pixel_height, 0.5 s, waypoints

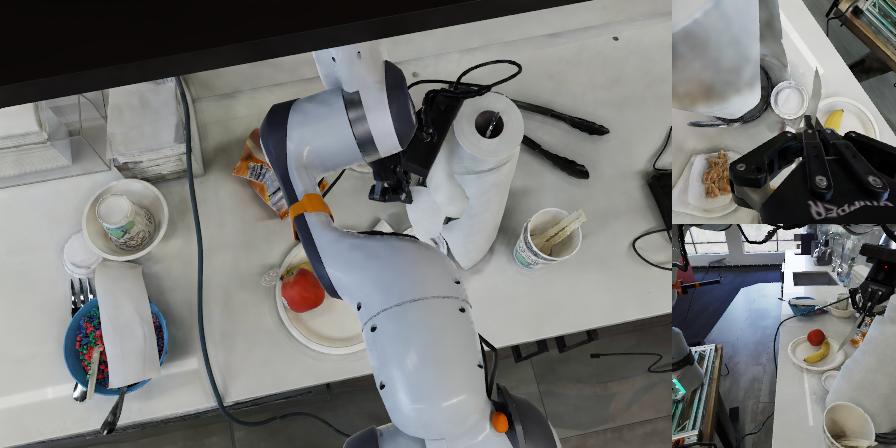R 105 990 355, 32 90 -29, -43 -14 -89, 4. Camera 1199, 0 95 30, 100 0 0

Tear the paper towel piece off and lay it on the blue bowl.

R405195212501502501497
